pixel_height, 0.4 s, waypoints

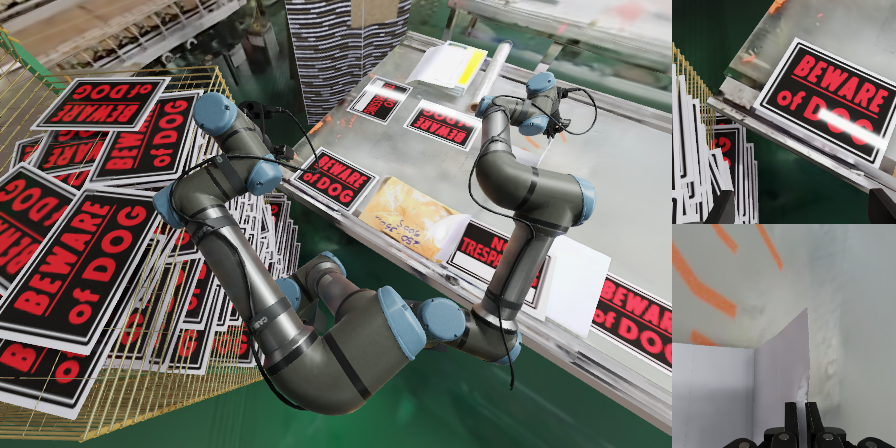R 845 799 787, 66 75 0, 64 -56 -53, 9. L -220 573 517, 7 88 46, 99 -2 -12, 88. Camera 983, -5 89 45, 100 6 0

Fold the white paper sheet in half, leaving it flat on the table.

R524135140485500483492
